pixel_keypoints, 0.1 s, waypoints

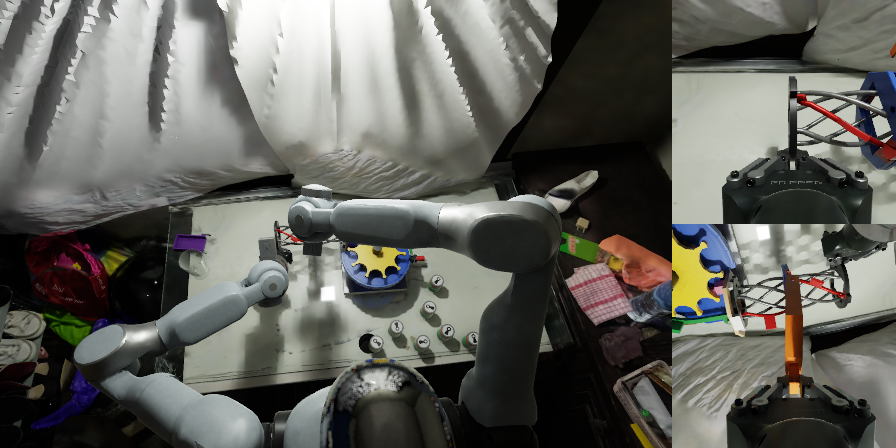R -57 -60 1035, -7 -17 98, -99 -10 -9, 12. L -173 76 1216, -4 -20 98, 100 -9 3, 7. Camera 1230, 0 -46 -89

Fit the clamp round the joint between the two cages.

R474477508478468506470468507 L441555499447537499442538500
